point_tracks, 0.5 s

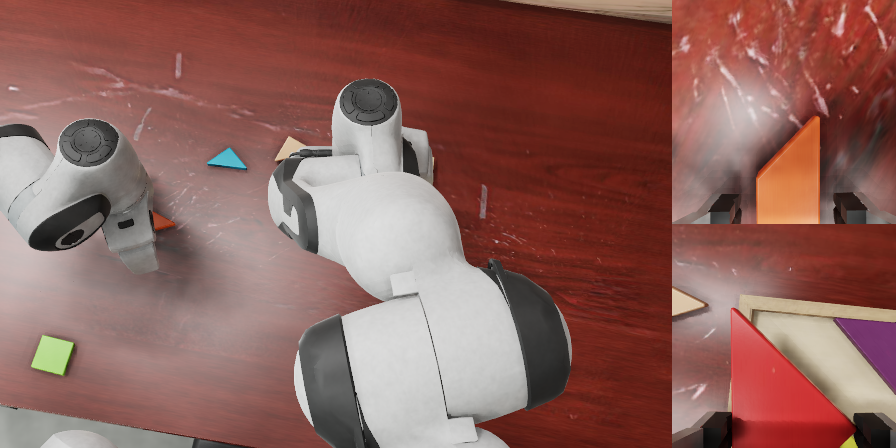R 39 -58 1257, 0 31 95, 100 1 -1, 67. L -301 -6 1285, 0 33 94, 29 90 -32, 50. Camera 1226, 0 -33 -94
0: (364.6, 154.3, 1.143)
1: (333.2, 184.8, 1.257)
2: (391.2, 185.4, 1.257)
10: (121.1, 191.4, 1.172)
11: (145.1, 241.2, 1.273)
12: (135.5, 199.9, 1.296)

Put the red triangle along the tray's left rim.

0: (362.1, 155.5, 1.148)
1: (333.4, 180.7, 1.265)
2: (386.7, 187.2, 1.261)
10: (121.1, 191.4, 1.172)
11: (145.1, 241.1, 1.273)
12: (135.5, 200.0, 1.296)
